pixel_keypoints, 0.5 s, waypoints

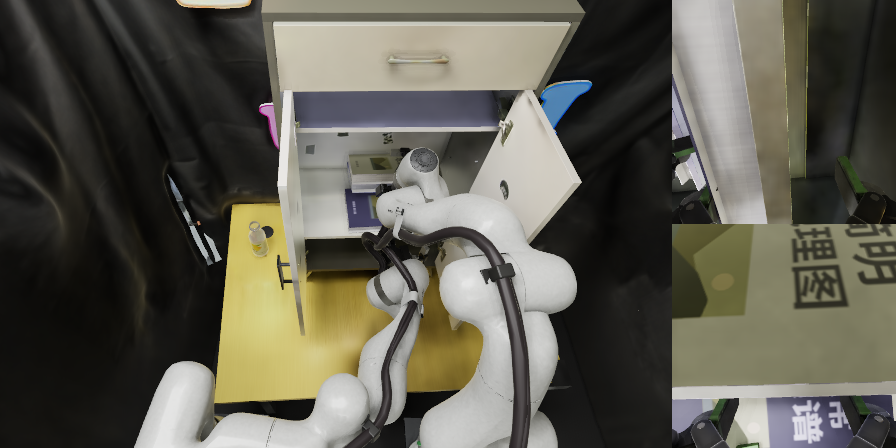R 198 -89 1320, -5 19 98, 100 -3 5, 91. L 154 2 1345, -16 -80 58, -3 60 80, 91. Camera 1443, 3 -54 -84

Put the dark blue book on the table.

R569431497543446498579445498 L555566501545536503549507506
